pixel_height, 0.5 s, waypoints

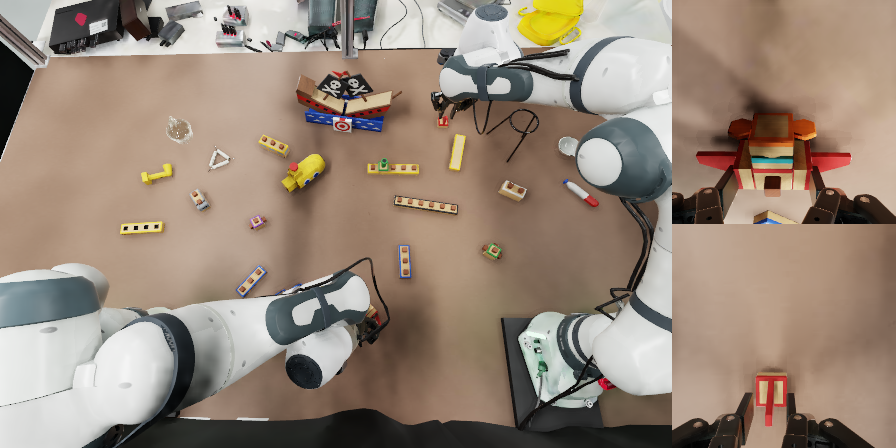R 317 894 662, 0 100 -1, 100 0 -5, 30. L 41 912 63, 34 86 37, -71 -1 70, 63. Camera 946, -4 95 32, 100 4 0

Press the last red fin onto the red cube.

R445118033500500500501 L364309032500500500460
